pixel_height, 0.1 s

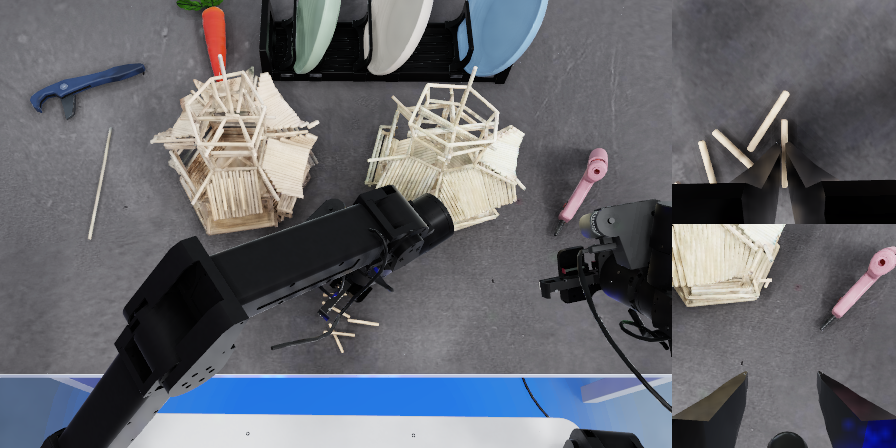R 305 678 250, -12 82 56, 98 0 21, 43. L 37 834 271, -17 98 12, 65 2 76, 3. Camera 848, 2 92 39, 100 -2 0

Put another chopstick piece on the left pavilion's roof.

R581255170500500500501 L342268053503510501497
